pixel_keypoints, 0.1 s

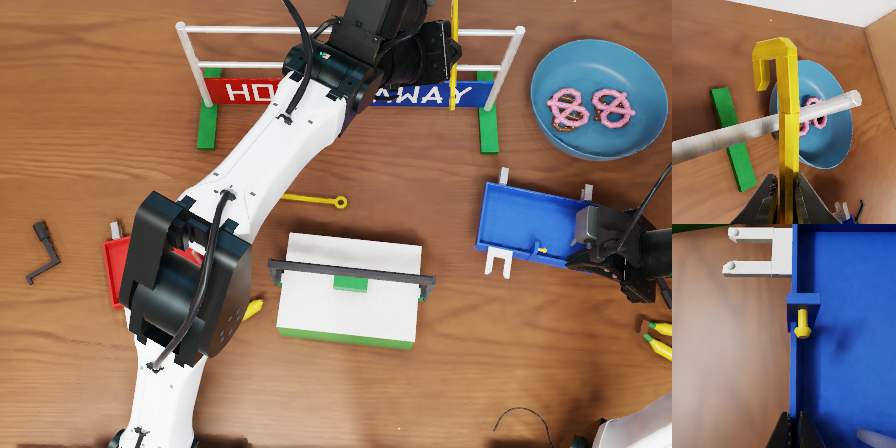R 317 52 860, -66 16 73, 23 -89 40, 3. L 144 -213 810, 70 -23 67, 70 8 -71, 7. Camera 901, -1 -33 -94

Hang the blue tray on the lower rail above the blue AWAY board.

R816493476721527479721507476 L551262513618252517605255510
